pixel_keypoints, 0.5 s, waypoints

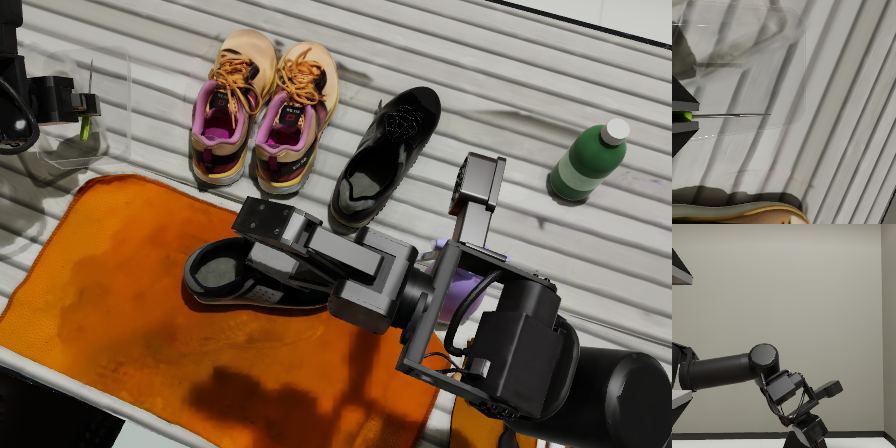R -64 8 460, -92 -37 10, -3 33 94, 77. L -338 -160 829, 20 -14 97, 98 -5 -21, 8. Camera 826, 0 -34 -94

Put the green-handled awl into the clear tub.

R563606500409480495421543504 L204298538251314540238315533
